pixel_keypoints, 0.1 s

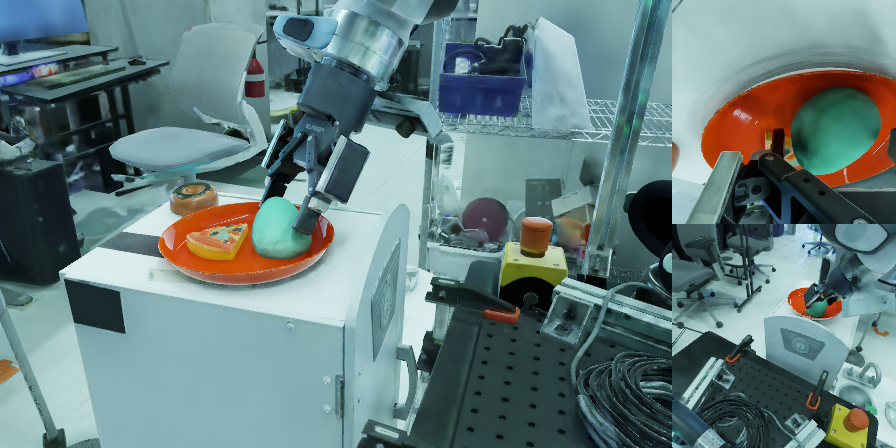R -56 -4 611, -41 91 4, 53 27 -80, 77. Camera 278, 0 -91 -41

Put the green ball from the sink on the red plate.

R502290484434433487480465478
